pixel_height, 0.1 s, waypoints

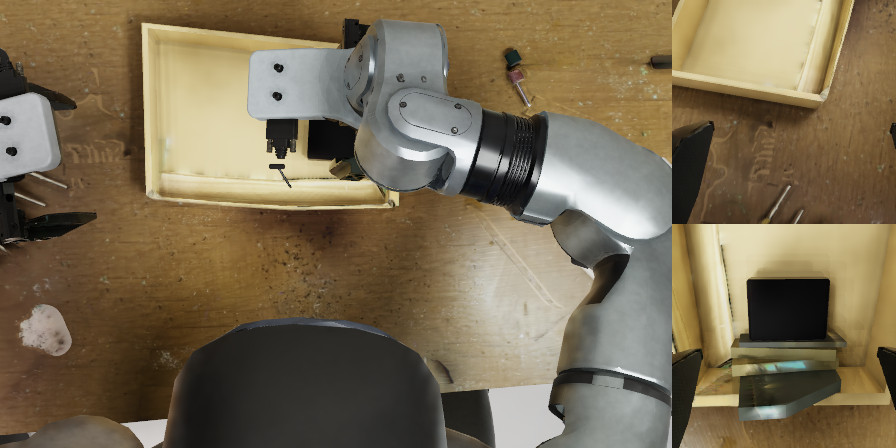R 25 760 149, -19 98 1, 7 1 100, 80. L -183 713 103, 63 77 11, 19 -1 -98, 81. Camera 844, 2 100 8, 100 -2 0

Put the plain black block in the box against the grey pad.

R408127137504495531501 L074163131500499501501
